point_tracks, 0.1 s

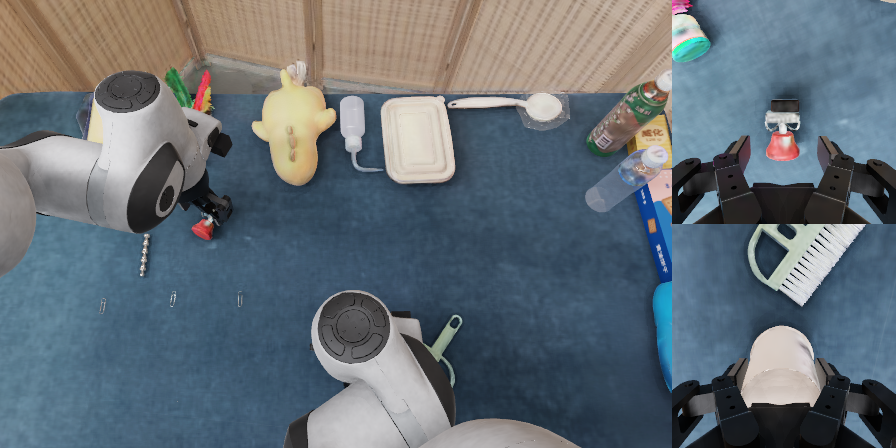R 25 213 754, 3 36 93, 1 93 -36, 61. L -232 -24 826, -1 38 93, 91 39 -15, 60. Camera 834, 0 -36 -93
0: (352.1, 350.2, 0.642)
1: (351.0, 332.5, 0.769)
2: (352.3, 385.2, 0.740)
10: (182.6, 178.1, 0.715)
11: (222.7, 219.1, 0.820)
12: (182.8, 201.6, 0.832)

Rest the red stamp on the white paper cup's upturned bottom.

0: (348.1, 344.9, 0.651)
1: (346.0, 328.5, 0.778)
2: (346.5, 380.0, 0.749)
10: (186.1, 174.1, 0.722)
11: (225.8, 214.0, 0.828)
12: (185.7, 197.2, 0.839)
